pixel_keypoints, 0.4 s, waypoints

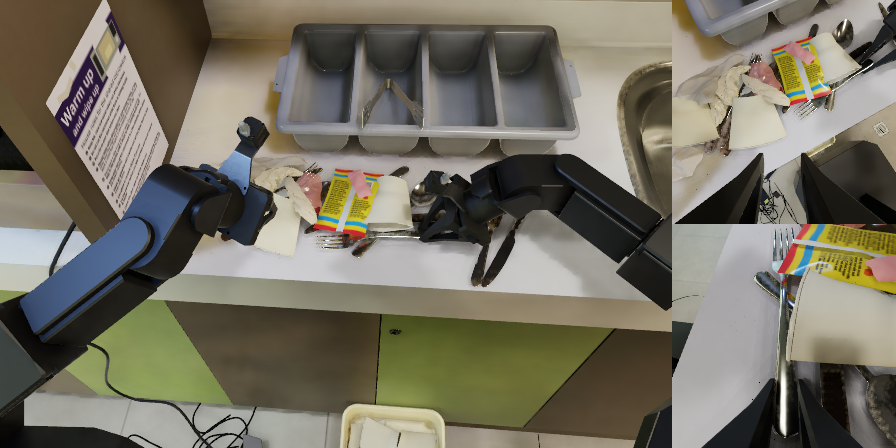R 145 13 881, -69 42 59, -2 -82 57, 17. L -99 -22 732, 37 2 93, 84 42 -34, 29. Camera 1650, -4 -56 -83

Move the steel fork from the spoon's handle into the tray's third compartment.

R677459439609520449607504439 L374468500442487499411463501
